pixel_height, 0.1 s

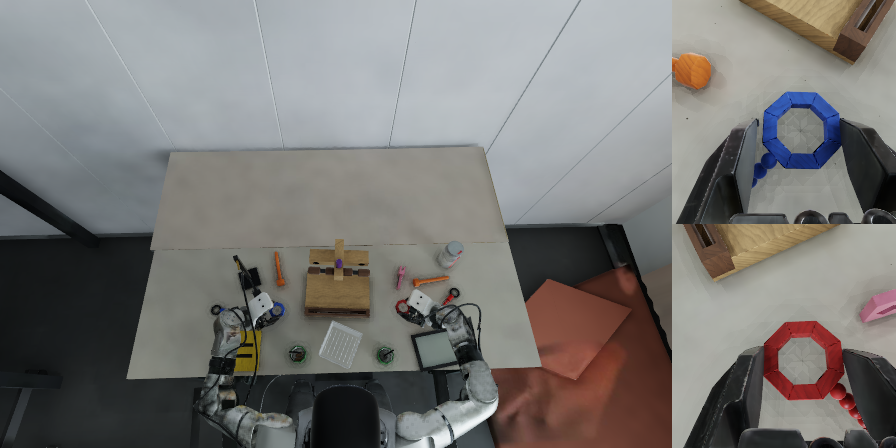R 213 1060 243, -60 71 36, 50 -1 86, 43. L -171 1059 235, 60 71 37, 53 0 -85, 43. Camera 1104, 1 90 44, 100 -1 0

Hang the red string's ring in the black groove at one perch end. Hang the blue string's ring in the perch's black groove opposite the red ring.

R405301082498501512487 L275308075498499490488
